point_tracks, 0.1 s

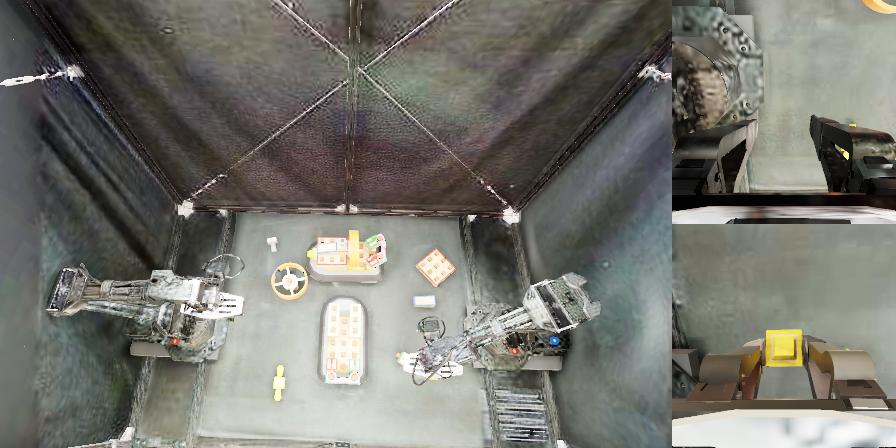R 273 426 1076, 20 54 82, -98 3 21, 30. L -305 250 1023, 1 44 90, 100 2 -3, 45. Camera 1228, 0 -44 -90
0: (432.6, 364.0, 0.977)
1: (441.1, 374.2, 1.070)
2: (422.9, 373.2, 1.081)
10: (209.3, 305.5, 0.916)
11: (235.1, 317.0, 1.022)
12: (211.2, 316.2, 1.024)

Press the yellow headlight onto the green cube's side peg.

0: (431.1, 354.8, 0.981)
1: (430.7, 372.6, 1.068)
2: (423.4, 371.3, 1.072)
10: (209.3, 305.4, 0.916)
11: (235.3, 316.9, 1.023)
12: (211.1, 316.1, 1.024)
